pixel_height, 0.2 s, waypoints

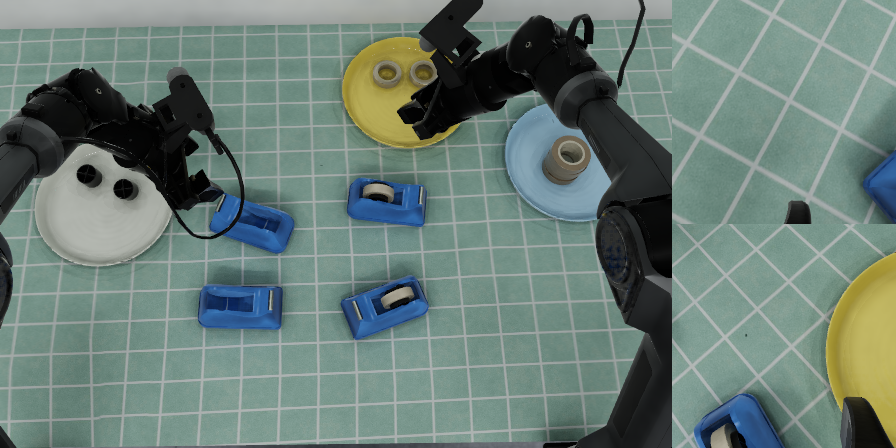R 121 744 442, -53 81 26, 62 16 77, 23. L -150 781 368, 43 89 16, 49 -8 -87, 69. Camera 858, 3 93 36, 100 -3 0

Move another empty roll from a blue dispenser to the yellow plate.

R423130124506476489499 L248170077504524490501
